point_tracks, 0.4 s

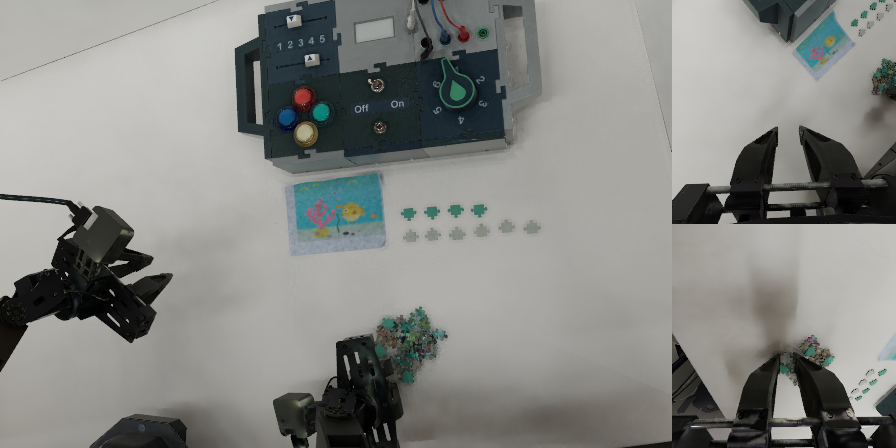R 70 204 847, 33 -7 94, -23 -97 1, 16. L -235 62 824, 49 -17 85, 73 61 -30, 30. Camera 859, -29 -7 -95
0: (363.1, 408.9, 0.734)
1: (392.2, 391.3, 0.847)
2: (385.8, 364.8, 0.847)
10: (75.7, 297.0, 0.721)
11: (166.3, 284.0, 0.816)
12: (141.3, 259.7, 0.831)

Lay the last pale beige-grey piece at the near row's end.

0: (361.3, 409.5, 0.728)
1: (390.3, 389.4, 0.841)
2: (385.0, 367.3, 0.841)
10: (75.6, 296.9, 0.721)
11: (166.3, 284.1, 0.816)
12: (141.3, 259.7, 0.831)
